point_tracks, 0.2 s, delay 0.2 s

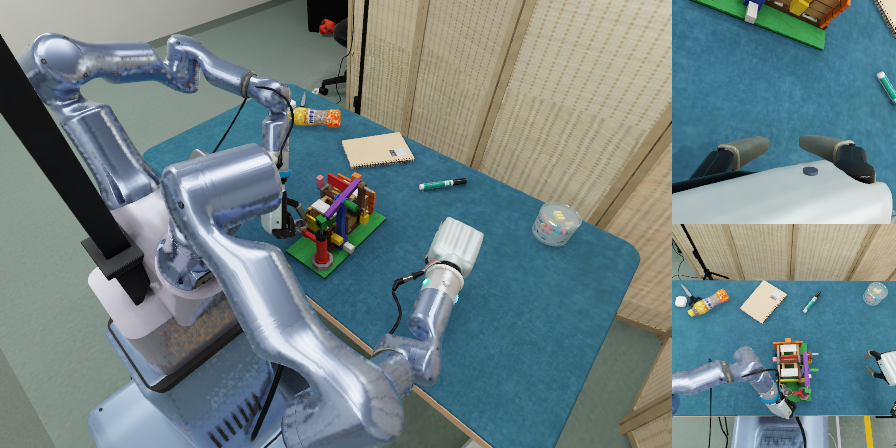R 203 46 795, -16 15 97, 48 -85 21, 26, tips -6 72 133, -4 121 140, -12 86 85, -30 85 81, -49 91 78. L -90 3 944, 64 36 68, -46 89 -3, 29, tips -8 69 135, -6 122 142, 5 86 86, 23 87 81, 41 93 79. Camera 780, 0 -68 -73
0: (462.0, 239.8, 0.678)
1: (429.4, 256.0, 0.790)
2: (438.7, 236.9, 0.800)
3: (-0.006, 0.072, 0.133)
4: (-0.004, 0.121, 0.140)
5: (-0.012, 0.086, 0.085)
6: (-0.030, 0.085, 0.081)
7: (-0.049, 0.091, 0.078)
10: (261.6, 206.4, 0.862)
11: (294.7, 234.3, 0.943)
12: (304.0, 216.5, 0.945)
13: (-0.008, 0.069, 0.135)
14: (-0.006, 0.122, 0.142)
15: (0.005, 0.086, 0.086)
16: (0.023, 0.087, 0.081)
17: (0.041, 0.093, 0.079)

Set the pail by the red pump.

0: (462.1, 239.8, 0.678)
1: (429.0, 257.0, 0.790)
2: (439.2, 236.1, 0.801)
10: (262.7, 208.0, 0.865)
11: (298.7, 230.7, 0.945)
12: (302.4, 223.4, 0.946)
13: (-0.008, 0.068, 0.135)
